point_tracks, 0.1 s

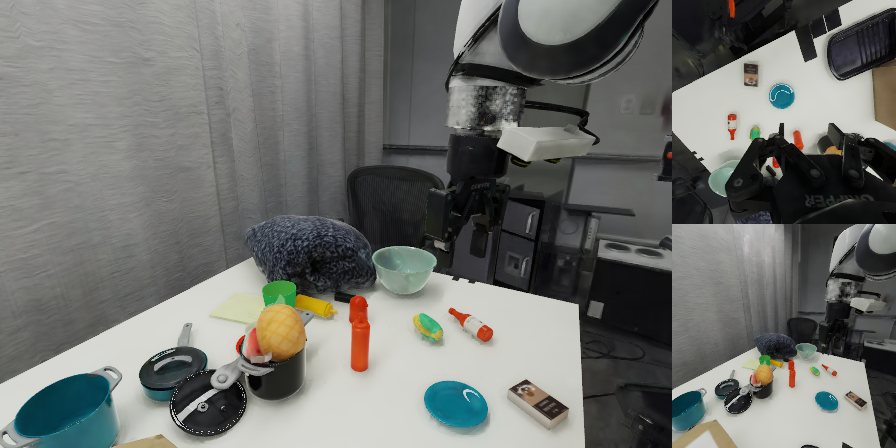R 172 46 501, -4 96 29, -82 14 -56, 69. Camera 487, -1 -95 -32
0: (474.8, 169.9, 0.466)
1: (481.0, 251.6, 0.526)
2: (440.3, 264.0, 0.476)

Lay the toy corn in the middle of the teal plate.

0: (463.6, 203.3, 0.539)
1: (469.4, 269.3, 0.603)
2: (433.0, 282.6, 0.557)
